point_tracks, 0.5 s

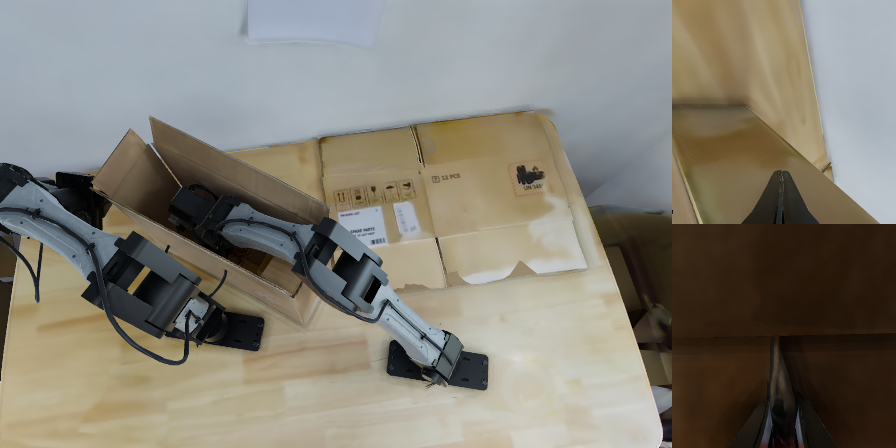R -259 44 1006, -28 21 94, 47 -82 33, 14. L -418 -50 836, 19 -20 96, 11 -97 -23, 0. Camera 970, 0 -36 -93
0: (221.8, 233.4, 0.894)
1: (215.2, 250.4, 1.000)
2: (223.6, 237.5, 1.012)
10: (58.4, 207.9, 0.720)
11: (109.2, 191.4, 0.833)
12: (109.3, 202.1, 0.838)

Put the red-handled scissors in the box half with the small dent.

0: (223.0, 234.1, 0.893)
1: (214.3, 255.0, 0.996)
2: (227.3, 235.3, 1.014)
10: (58.4, 207.9, 0.720)
11: (109.3, 191.5, 0.833)
12: (109.4, 202.2, 0.838)
